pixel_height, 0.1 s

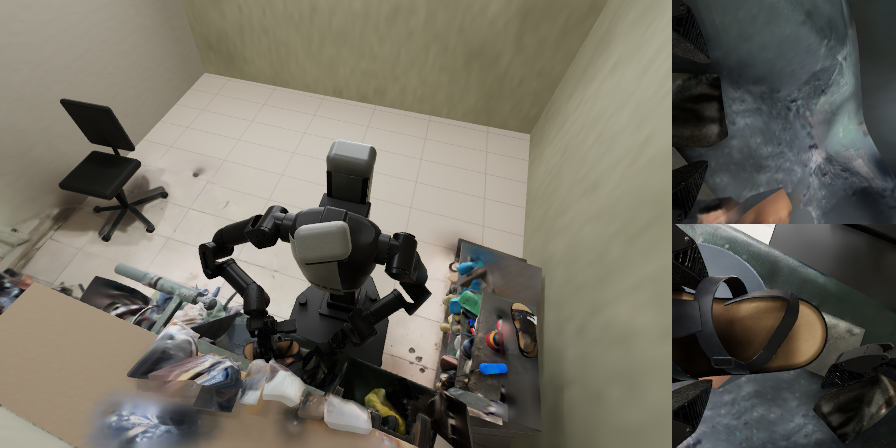R -267 1452 395, 5 99 -13, 11 -14 -98, 83. L -113 1509 295, -60 59 -54, -64 6 77, 92. Camera 1533, 0 81 59, 100 0 0

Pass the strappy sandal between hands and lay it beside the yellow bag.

R273351081500500500473 L310377047500501500501
